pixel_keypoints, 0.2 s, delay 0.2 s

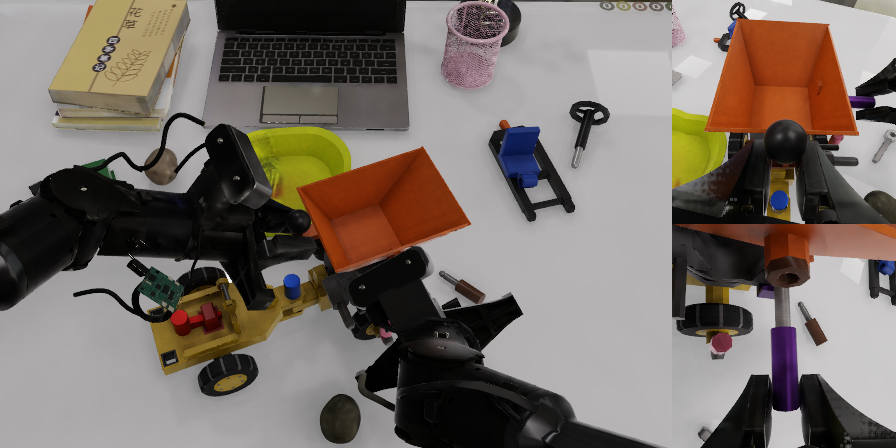R 102 106 691, 15 -6 99, 86 -49 -16, 16. L -40 11 669, 78 7 63, 35 77 -53, 14. Camera 726, 0 -56 -83

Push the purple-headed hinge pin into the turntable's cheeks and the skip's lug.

R597684508588649505605635509 L348503500462528506456504495
